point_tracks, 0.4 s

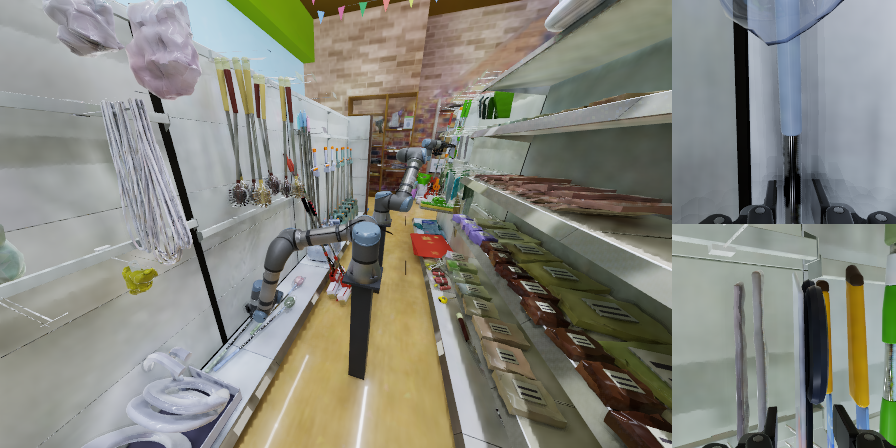R 1107 -736 1867, 96 -1 27, -26 -38 89, 40. L -556 630 1327, -29 85 44, 90 40 -16, 26. Camera 1093, 0 -93 -37
0: (442.4, 145.1, 1.834)
1: (455.2, 146.5, 1.840)
2: (450.2, 146.3, 1.894)
10: (255.5, 305.6, 1.273)
11: (256.4, 319.1, 1.323)
12: (250.7, 315.8, 1.330)

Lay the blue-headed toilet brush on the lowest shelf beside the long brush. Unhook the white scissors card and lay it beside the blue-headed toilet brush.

0: (442.9, 145.2, 1.834)
1: (454.0, 146.5, 1.858)
2: (452.3, 146.4, 1.876)
10: (255.4, 306.1, 1.275)
11: (254.6, 318.6, 1.327)
12: (252.1, 317.2, 1.330)
